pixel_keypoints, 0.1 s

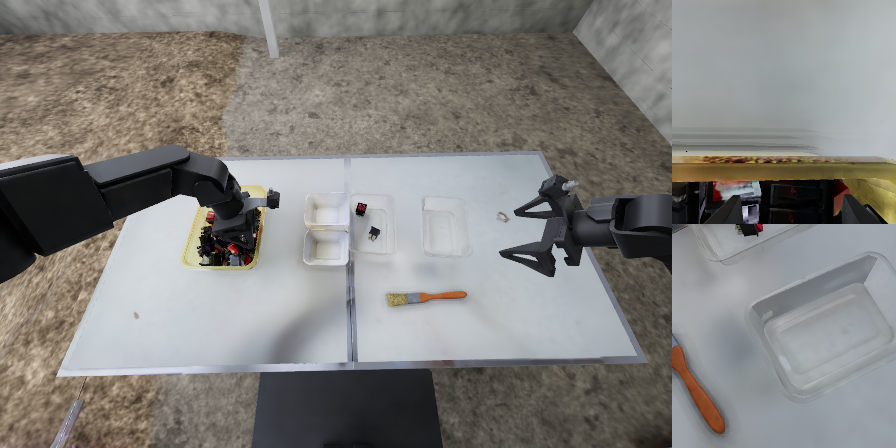R 330 16 501, -54 9 84, 53 -73 42, 99. L -198 32 621, 20 67 72, 13 71 -70, 41. Base. Camera 640, -1 -49 -87

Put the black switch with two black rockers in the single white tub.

R765505500669548502685480498 L388464500413535504415508496 B500500500
